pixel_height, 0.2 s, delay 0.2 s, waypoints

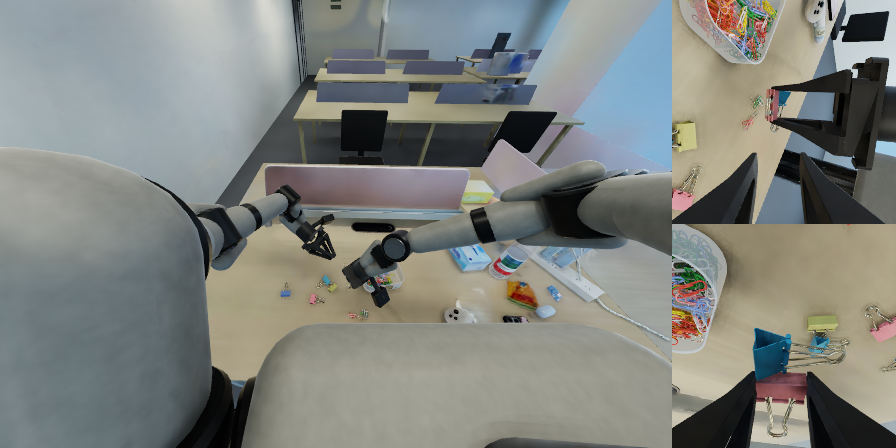R 56 584 340, -24 92 30, -80 -2 -59, 32. L -15 536 388, 73 50 -47, 36 -86 -36, 27. Base. Camera 689, 0 71 71, 100 0 0

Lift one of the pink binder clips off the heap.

R353275113502493501495 L335255155500501499499 B500500500
